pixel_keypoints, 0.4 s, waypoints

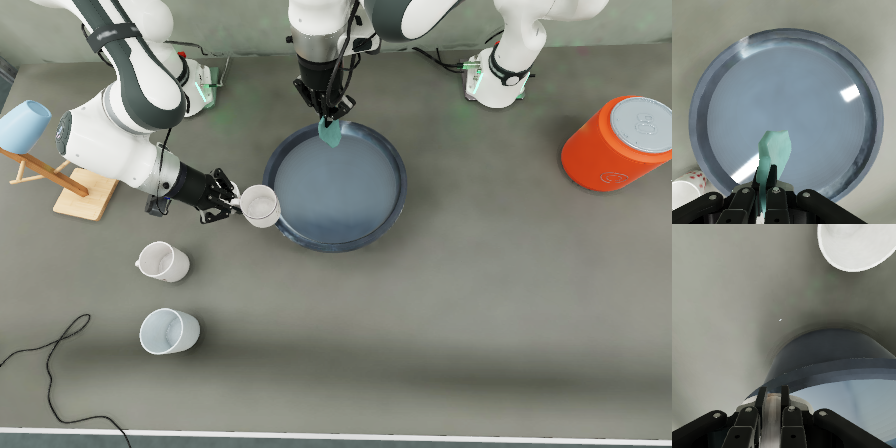R -231 -39 797, 57 31 76, 7 -94 33, 15. L -20 -215 691, 3 39 92, 81 53 -25, 7. Camera 936, -5 -34 -94

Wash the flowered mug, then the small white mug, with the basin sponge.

R337424535372478524378469516 L474336622492397593486392595
